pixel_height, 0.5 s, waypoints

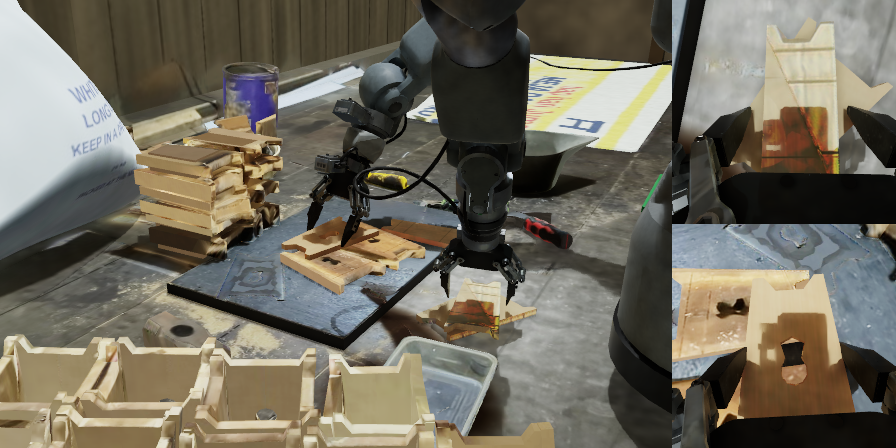R -20 506 1158, -38 84 -39, -72 1 70, 85. L 222 527 964, 9 94 33, 96 0 -29, 88. Camera 551, 0 38 92, 100 0 0

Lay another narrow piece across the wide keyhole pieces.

R325238045500500500494 L477300023500500499495
